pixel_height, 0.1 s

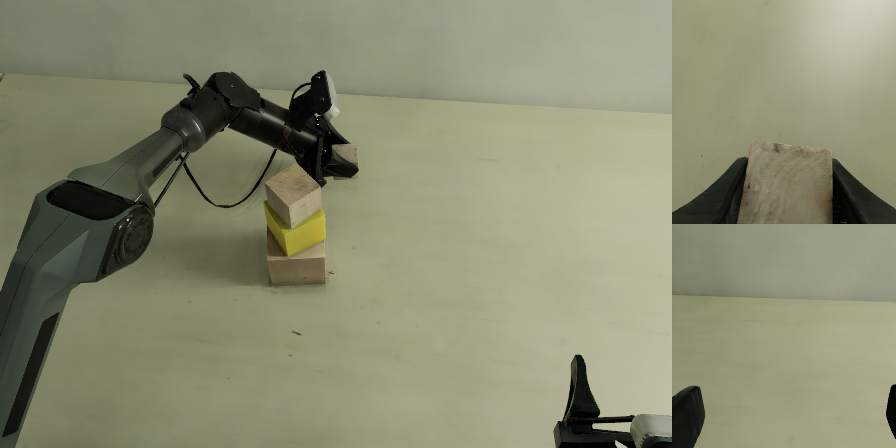R 286 503 160, 14 22 97, 99 -8 -13, 100. L 16 635 542, 77 63 8, 14 -5 -99, 40. Camera 702, 0 83 55, 100 0 0

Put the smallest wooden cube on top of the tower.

R637375200 L364122141504478491460
